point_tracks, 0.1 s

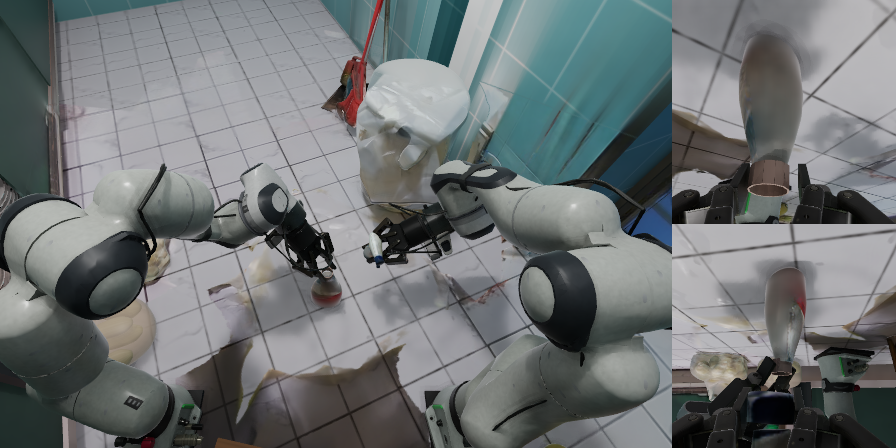R 90 81 1015, -84 46 28, 27 81 -52, 38. L -24 134 1039, 51 75 43, 57 -67 48, 43. Camera 1108, 2 -55 -83
0: (408.7, 233.9, 0.981)
1: (365.9, 244.6, 1.030)
2: (372.5, 262.8, 1.000)
10: (303.8, 240.9, 0.988)
11: (333.8, 263.9, 1.055)
12: (320.7, 280.4, 1.024)

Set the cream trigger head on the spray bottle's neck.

0: (408.7, 233.9, 0.980)
1: (368.0, 250.5, 1.020)
2: (370.3, 256.7, 1.010)
10: (302.8, 241.3, 0.989)
11: (335.0, 261.5, 1.060)
12: (317.8, 282.9, 1.022)
